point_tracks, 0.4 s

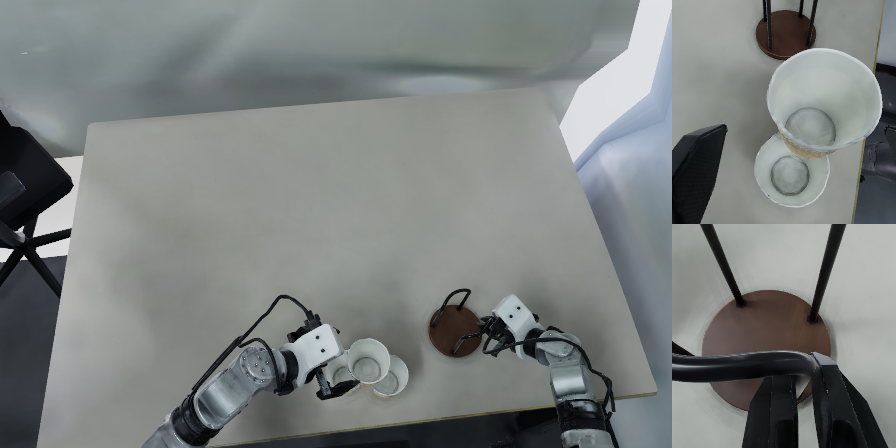R 274 186 994, -54 -16 82, 68 -65 32, 6. L 14 212 848, 75 5 66, 36 81 -46, 81. Camera 1042, -2 -47 -88
0: (539.9, 346.9, 0.895)
1: (480.1, 329.4, 0.990)
2: (488.5, 319.3, 0.998)
10: (283.0, 368.0, 0.768)
11: (356.8, 388.5, 0.825)
12: (333.1, 329.2, 0.872)

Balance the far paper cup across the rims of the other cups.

0: (539.9, 346.9, 0.895)
1: (481.1, 328.2, 0.991)
2: (487.5, 320.5, 0.997)
10: (242.0, 366.9, 0.773)
11: (321.2, 385.3, 0.824)
12: (299.8, 325.0, 0.870)
